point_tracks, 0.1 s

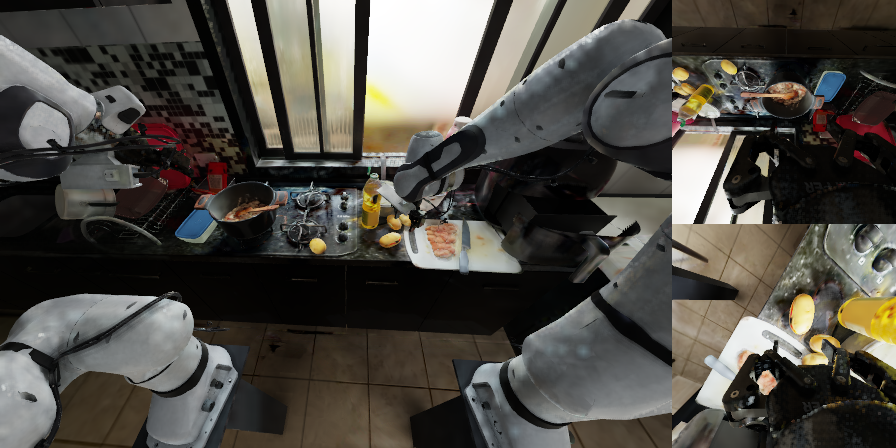R 257 -1 845, 3 70 72, -53 -60 60, 76. L -408 -124 570, 8 24 97, -100 2 7, 87. Camera 717, -4 -70 -71
0: (410.8, 198.9, 0.759)
1: (413.5, 231.5, 0.816)
2: (395.3, 216.3, 0.873)
10: (129.9, 148.4, 0.454)
11: (155.8, 176.0, 0.574)
12: (195.6, 174.3, 0.566)

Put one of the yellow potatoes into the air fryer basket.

0: (402.4, 202.6, 0.767)
1: (405.5, 234.8, 0.823)
2: (388.7, 219.2, 0.882)
